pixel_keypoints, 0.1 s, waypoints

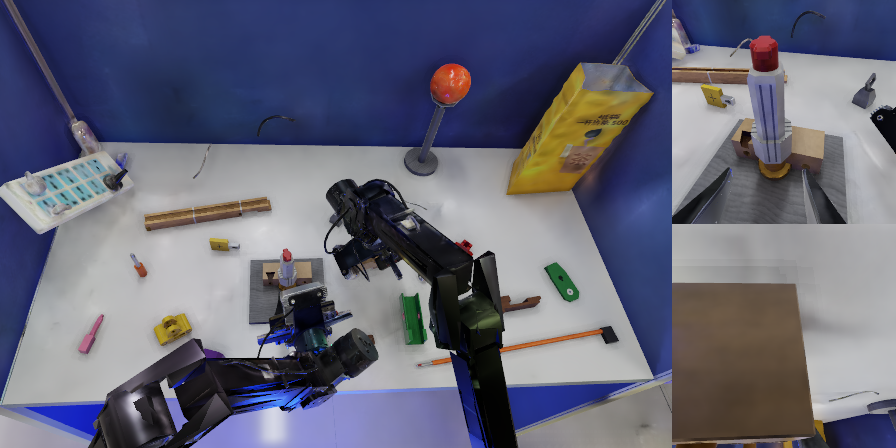R 117 57 948, 39 32 86, -38 -80 47, 30. L -77 132 842, -34 -63 69, 94 -23 26, 45. Camera 853, 8 -54 -84

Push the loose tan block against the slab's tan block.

R541502472563543477555519473 L479686500476598501441614499
